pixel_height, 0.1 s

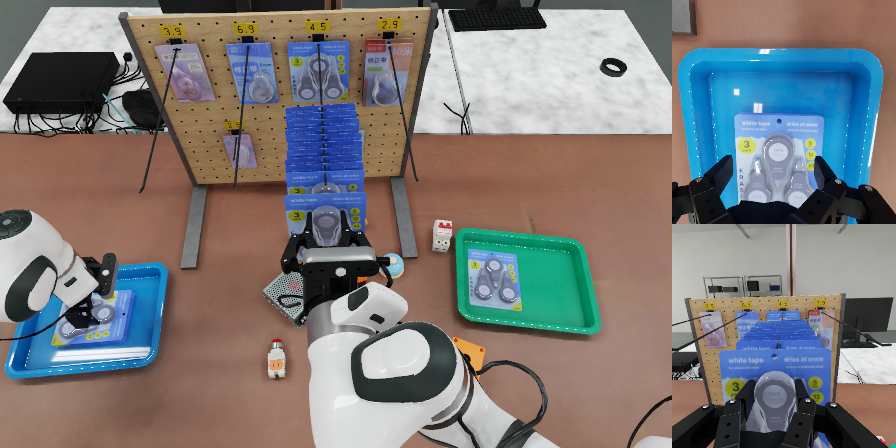R -14 567 378, -6 17 98, 100 0 6, 47. L -542 930 387, -4 100 0, 10 0 -100, 88. Camera 1010, 0 84 55, 100 0 0

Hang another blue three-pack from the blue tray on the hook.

R325209446500500500460 L105312045499501500501
